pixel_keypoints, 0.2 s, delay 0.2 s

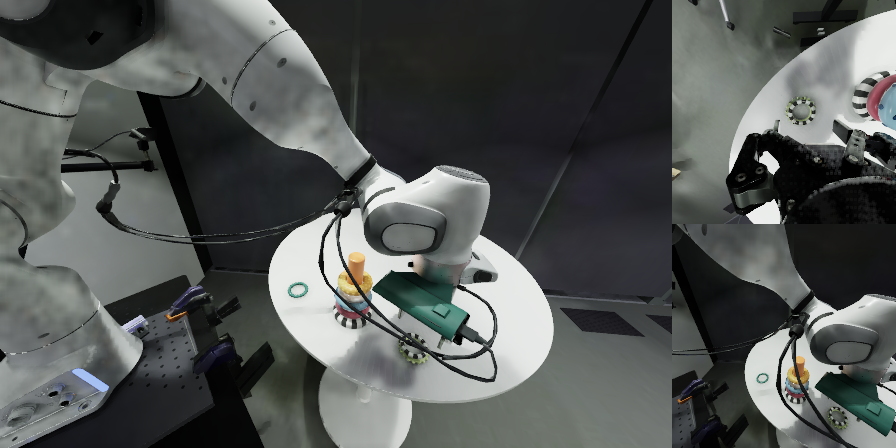R 181 229 460, 0 88 48, -67 -36 65, 88. Camera 488, 0 -88 -47

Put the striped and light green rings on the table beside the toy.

R598579461609670466564622463
